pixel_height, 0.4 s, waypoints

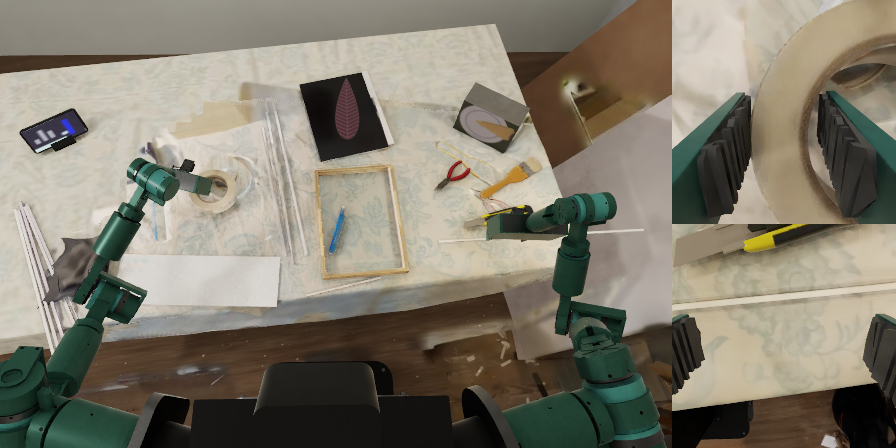R 439 1072 436, 0 97 22, 100 1 -3, 80. L -378 1107 605, 11 91 39, 96 0 -28, 32. Camera 1155, 1 92 40, 100 -1 0

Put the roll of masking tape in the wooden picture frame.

R505235084500500500500 L194179069501500499480
